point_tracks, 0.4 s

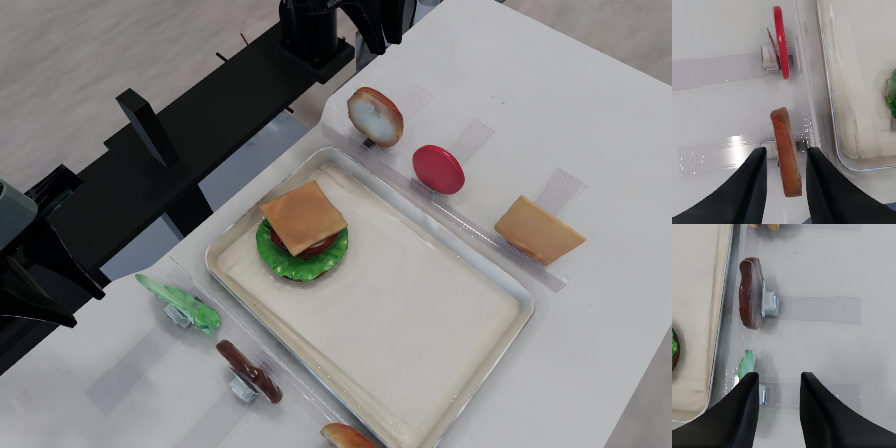R -212 61 352, 46 61 65, -61 74 -27, 20. L 56 -217 508, 29 72 63, -76 58 -31, 20. Camera 544, -2 -46 -89
0: (-88.8, 204.6, 0.275)
1: (91.8, 280.7, 0.358)
2: (53.0, 320.2, 0.347)
10: (357.6, -82.4, 0.432)
11: (371.9, 45.3, 0.502)
12: (396.9, 29.8, 0.515)

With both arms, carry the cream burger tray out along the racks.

0: (13.4, 175.6, 0.291)
1: (155.3, 257.2, 0.379)
2: (119.0, 293.0, 0.366)
10: (351.6, -42.6, 0.415)
11: (363.9, 81.5, 0.492)
12: (389.1, 64.1, 0.504)
